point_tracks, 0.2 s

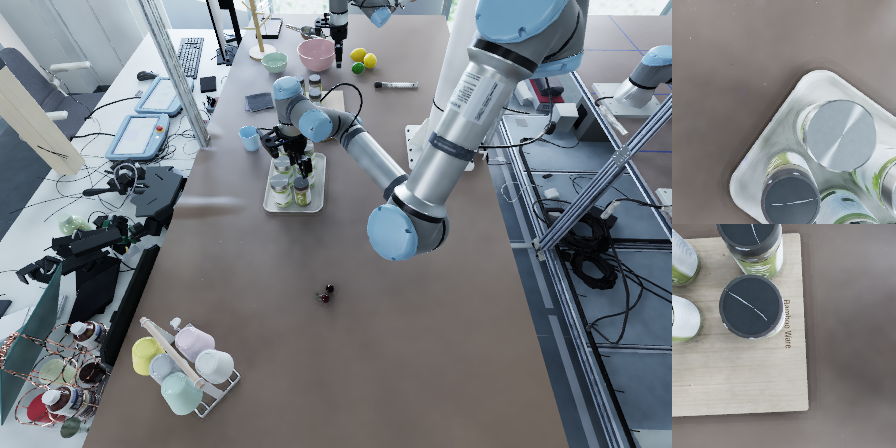R 12 -717 1534, 1 57 82, 1 -82 57, 87. L -125 -181 1163, 1 58 82, -57 -67 48, 73. Camera 1018, -1 -57 -82
0: (338.7, 35.0, 1.435)
1: (338.7, 69.4, 1.503)
2: (338.9, 56.1, 1.564)
10: (295.1, 142.8, 1.065)
11: (292.0, 162.1, 1.186)
12: (306.3, 178.6, 1.141)

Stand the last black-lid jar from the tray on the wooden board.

0: (338.5, 34.9, 1.435)
1: (338.5, 69.2, 1.503)
2: (338.7, 55.9, 1.564)
10: (295.4, 145.7, 1.074)
11: (292.3, 164.5, 1.195)
12: (306.6, 181.0, 1.150)
